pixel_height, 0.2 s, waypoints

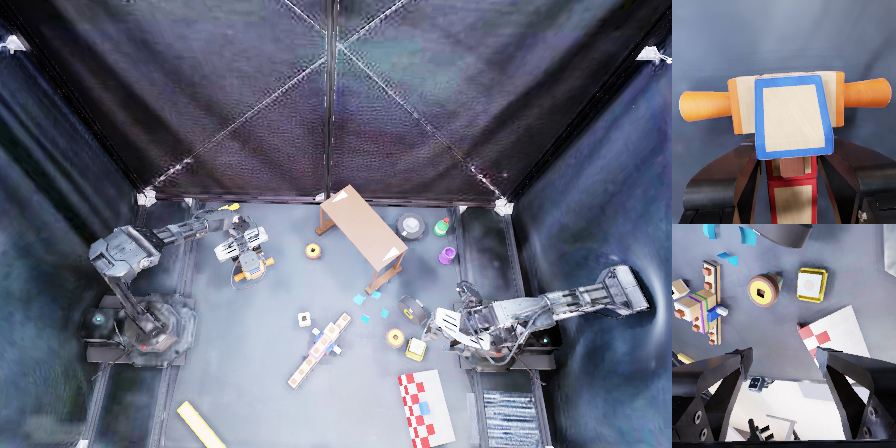R 282 1061 175, -41 91 -10, 87 35 -34, 57. L -222 1226 440, 12 97 -23, -87 0 -49, 31. Camera 1245, 3 91 42, 100 -3 0

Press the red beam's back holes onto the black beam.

R436342184500500500501 L250260034500499501487
